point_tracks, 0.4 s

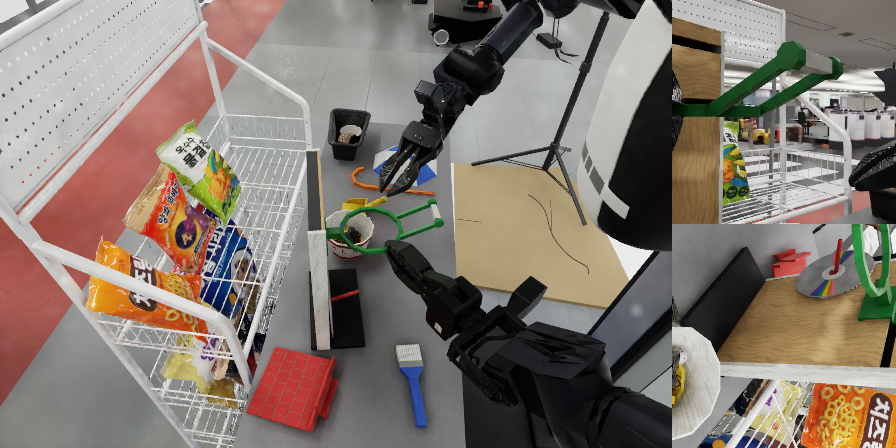R 112 -75 923, -59 80 -12, -74 -47 48, 17. L 91 40 693, -56 -59 58, 1 69 72, 8. Camera 763, -1 -70 -71
0: (418.0, 147.5, 0.938)
1: (393.9, 193.7, 0.914)
2: (380.3, 186.3, 0.932)
10: (442.7, 298.4, 0.624)
11: (390.3, 253.5, 0.703)
12: (391.7, 242.4, 0.683)

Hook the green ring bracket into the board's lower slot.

0: (417.9, 147.5, 0.938)
1: (393.9, 193.8, 0.914)
2: (380.2, 186.3, 0.932)
10: (442.2, 300.7, 0.628)
11: (389.5, 259.5, 0.714)
12: (392.4, 240.0, 0.679)
